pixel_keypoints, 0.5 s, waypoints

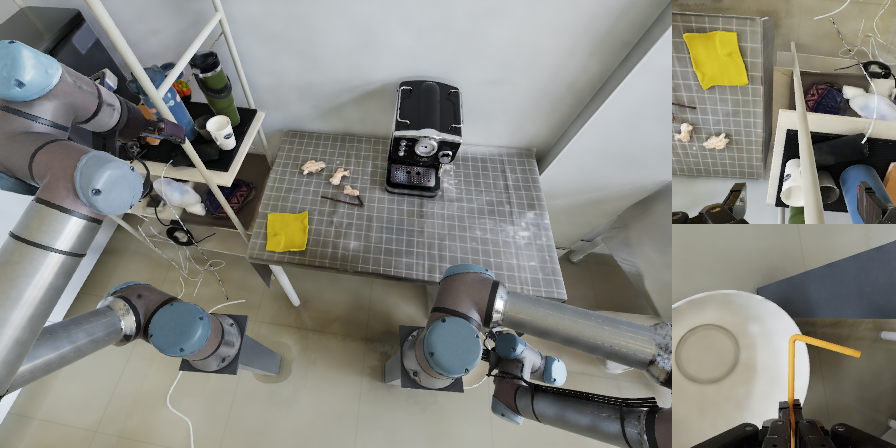R 501 477 1135, -38 19 90, -82 -52 -24, 4. L -394 -196 697, 7 0 100, -100 -5 7, 88. Camera 930, -4 -49 -87

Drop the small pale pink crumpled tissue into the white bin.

R656698520635693521623683514
